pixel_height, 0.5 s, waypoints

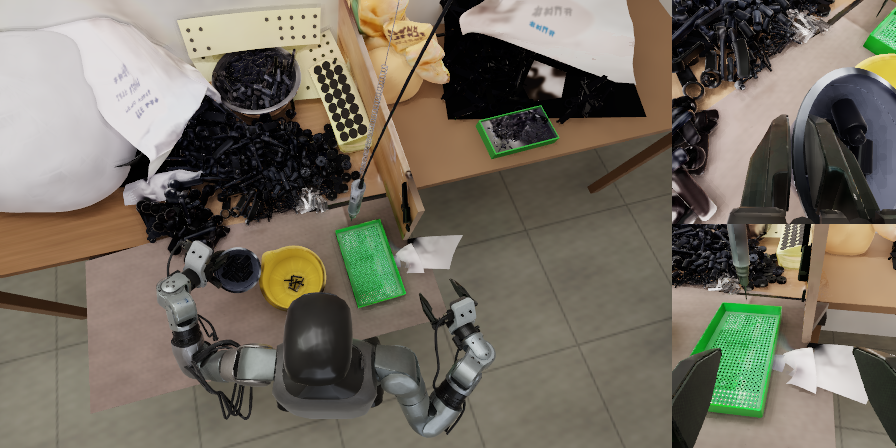R 266 913 153, -39 29 88, 92 3 40, 82. L -274 929 245, 49 57 66, 83 -7 -55, 9. Camera 1108, 1 94 34, 100 -1 0

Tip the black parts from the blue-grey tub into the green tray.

L247248195519522505491
